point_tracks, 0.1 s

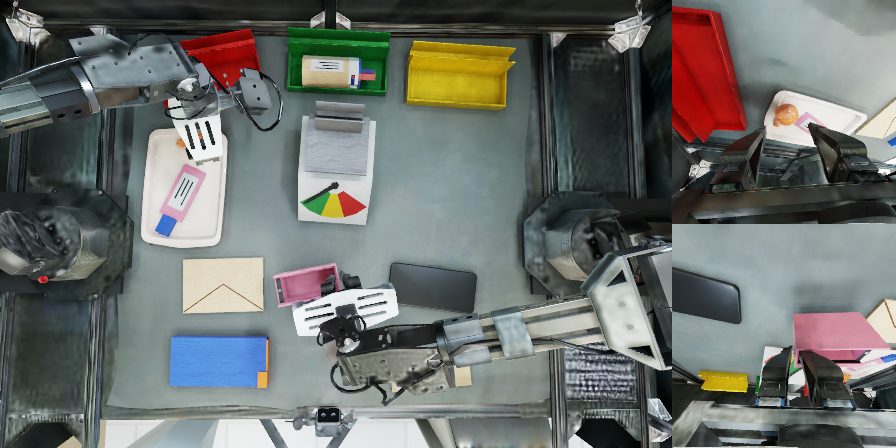R 2 93 622, -9 -26 96, -98 18 -4, 4. L -243 -153 642, -22 14 97, 31 95 -6, 66. Camera 705, 2 -7 -100
0: (345.1, 313.2, 0.507)
1: (344.4, 277.1, 0.623)
2: (330.4, 279.8, 0.622)
10: (185.8, 106.5, 0.526)
11: (204.9, 159.9, 0.639)
12: (190.9, 114.2, 0.644)

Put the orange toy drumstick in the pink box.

0: (346.6, 310.3, 0.525)
1: (345.1, 275.6, 0.640)
2: (333.9, 277.7, 0.640)
10: (190.2, 115.4, 0.556)
11: (206.9, 165.1, 0.669)
12: (193.3, 121.5, 0.675)
